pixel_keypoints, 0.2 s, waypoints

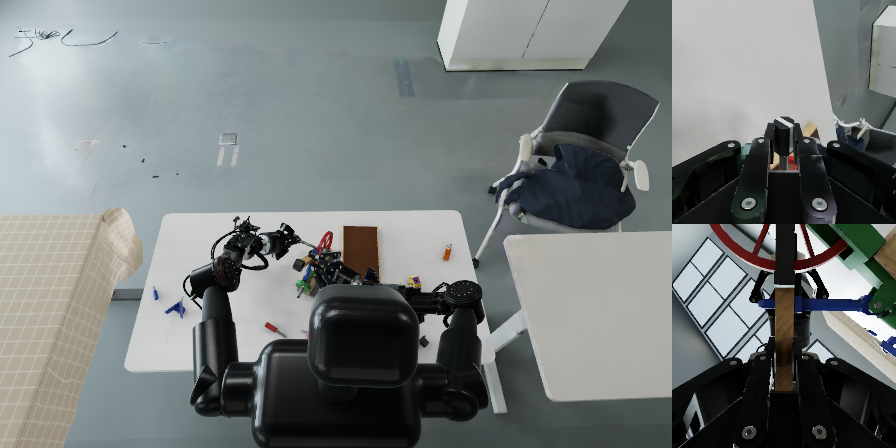R -78 113 1200, -79 -40 46, -34 92 21, 17. L -150 55 1358, 50 -6 86, 31 -92 -25, 19. Camera 1267, 2 -54 -84

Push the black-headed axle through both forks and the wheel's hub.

R506580500477549501475557498 L438528500460520501458527498
